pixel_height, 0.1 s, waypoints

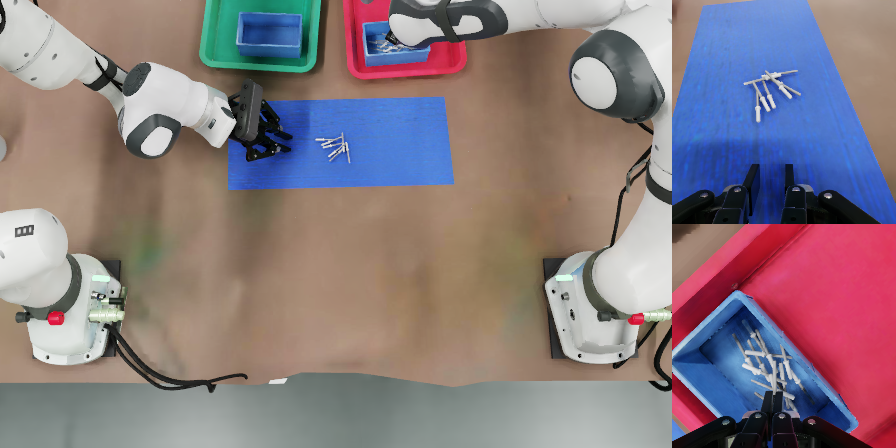R 136 1208 701, 1 100 0, 58 0 81, 4. L -126 1240 472, 69 72 -7, -11 0 -99, 24. Camera 1257, -1 97 23, 100 1 0

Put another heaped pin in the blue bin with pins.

R405038043500498500496 L285143015500500501501
